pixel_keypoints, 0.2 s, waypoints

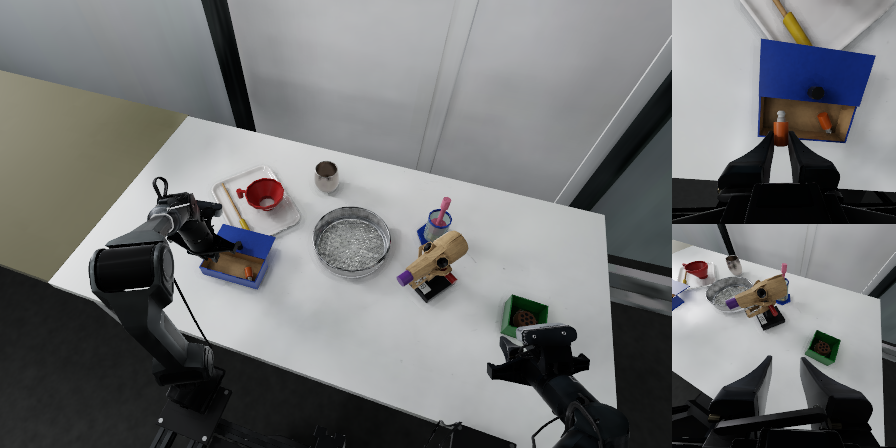R 330 217 724, -6 -24 97, 100 -8 4, 33. L -310 79 984, 3 52 86, 98 16 -13, 18. Camera 928, -1 -58 -82

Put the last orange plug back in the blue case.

R718739500665679500693675500 L359511504380548505371546503
